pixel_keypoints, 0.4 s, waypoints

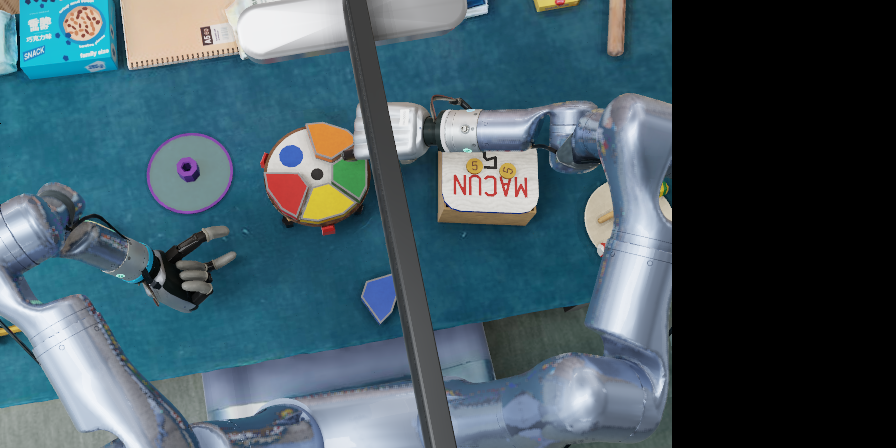R 67 -102 1129, -1 32 95, -100 -3 0, 63, tips -12 91 132, -22 140 148, -29 85 92, -45 83 82, -60 78 70. L -172 32 1158, 76 -56 35, 3 56 83, 61, tips -1 84 127, 14 134 146, 19 66 66, 34 65 59, 50 71 53. Camera 1221, 0 -29 -96

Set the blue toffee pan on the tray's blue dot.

R634327506649382506590380505t500500500i500500500 L371627477427582498415521508t500501499i500500500
